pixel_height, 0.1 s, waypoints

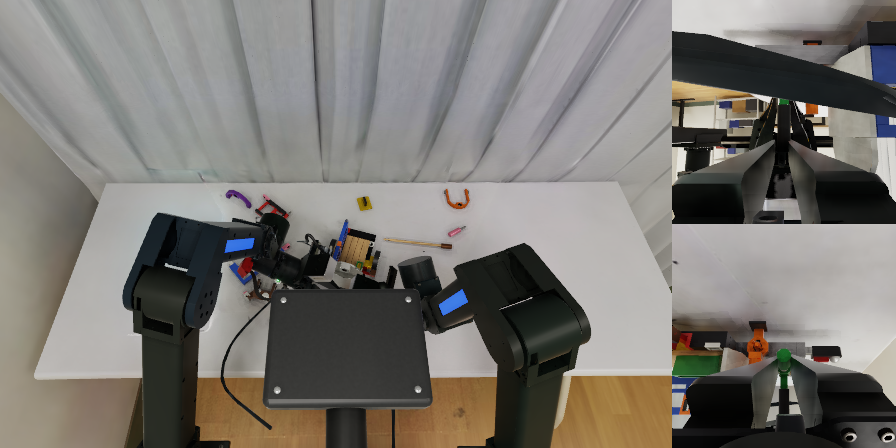R 47 805 282, -71 68 21, -28 0 -96, 12. L 4 752 295, 85 47 -23, 27 -1 96, 11. Camera 852, 0 85 52, 100 0 0

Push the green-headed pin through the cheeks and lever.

R354307047499499501488 L337293100500499501489
